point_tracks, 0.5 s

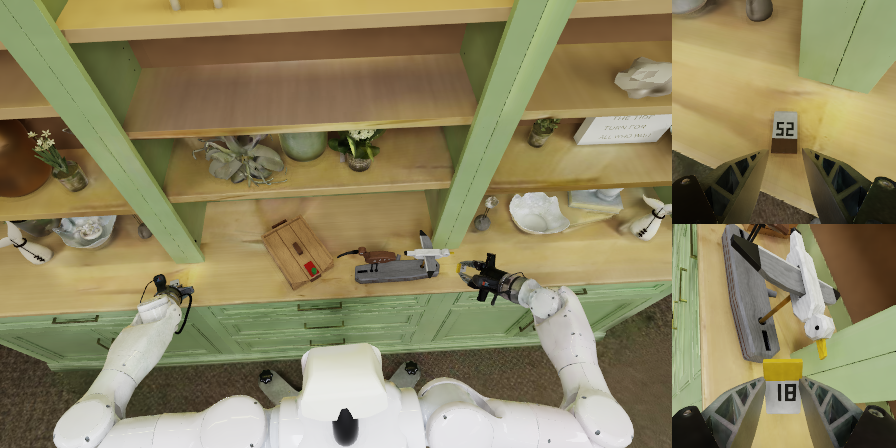R 408 142 1267, -52 -21 83, 17 -98 -13, 29. L -535 223 1312, -27 -7 96, 92 -32 24, 28. Camera 1265, -2 -54 -84
0: (496.5, 281.0, 1.168)
1: (462.6, 276.1, 1.271)
2: (466.0, 261.3, 1.264)
10: (168.8, 301.0, 1.197)
11: (180.9, 289.2, 1.318)
12: (165.9, 294.5, 1.306)

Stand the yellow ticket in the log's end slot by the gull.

0: (486.0, 290.8, 1.183)
1: (455.3, 273.3, 1.277)
2: (458.7, 268.1, 1.275)
10: (168.7, 301.0, 1.197)
11: (181.0, 289.1, 1.318)
12: (165.8, 294.6, 1.306)
